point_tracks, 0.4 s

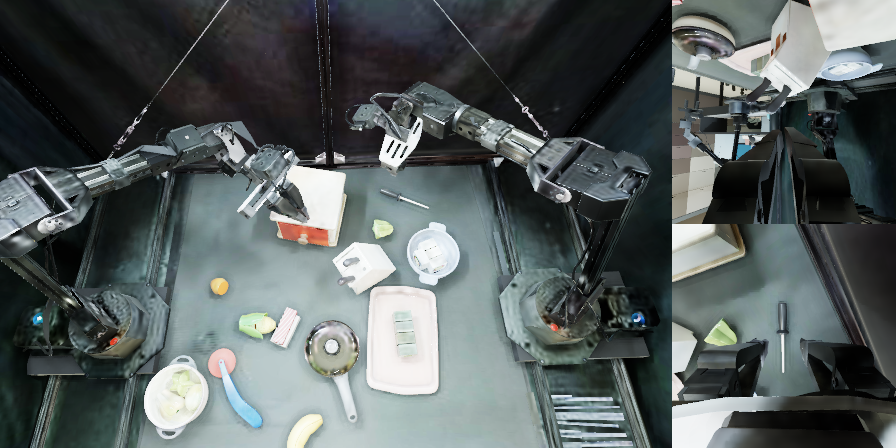R 141 -136 891, -3 41 91, 47 -80 38, 30. L -63 -14 755, 73 65 23, 56 -75 36, 0. Camera 882, -2 -43 -90
0: (406.9, 133.2, 0.782)
1: (392.1, 173.7, 0.882)
2: (401.0, 157.8, 0.901)
10: (256.8, 175.7, 0.727)
11: (306.8, 213.2, 0.759)
12: (300.9, 220.8, 0.751)

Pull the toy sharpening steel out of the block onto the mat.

done
